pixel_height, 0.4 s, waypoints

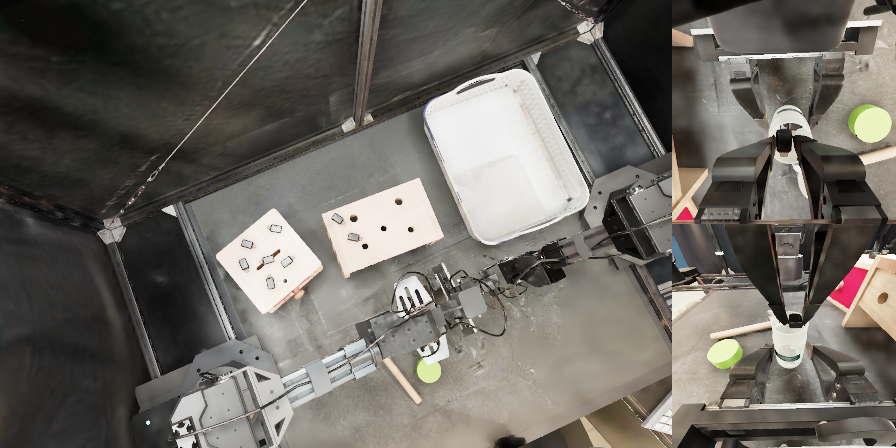R 160 1021 -21, -88 25 -40, -42 0 91, 46. L 155 966 -17, 13 99 5, 37 0 -93, 14. Camera 1058, 0 99 17, 100 0 0

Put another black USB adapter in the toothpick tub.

R413317035501501498455 L414316091500500500512
